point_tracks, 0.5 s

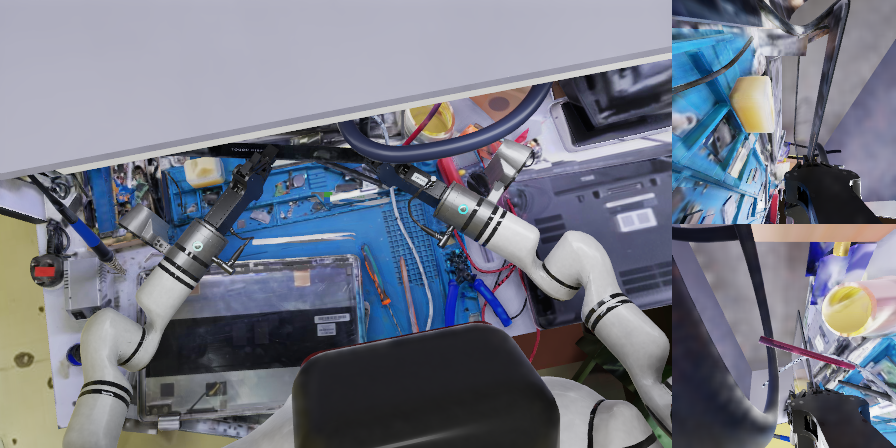R 34 -105 775, -84 -51 17, 3 26 97, 4. L -92 -99 777, 57 -79 20, -3 -27 -96, 4. Camera 850, 0 -16 -99
0: (433.4, 192.8, 0.755)
1: (359.7, 146.8, 0.763)
2: (359.6, 153.3, 0.786)
10: (219.2, 221.1, 0.753)
11: (269.9, 150.9, 0.766)
12: (272.3, 157.3, 0.789)

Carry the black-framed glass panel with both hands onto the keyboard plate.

0: (433.6, 192.7, 0.755)
1: (360.4, 143.3, 0.754)
2: (360.0, 155.4, 0.796)
10: (219.9, 221.3, 0.754)
11: (271.2, 151.9, 0.768)
12: (273.1, 157.4, 0.788)
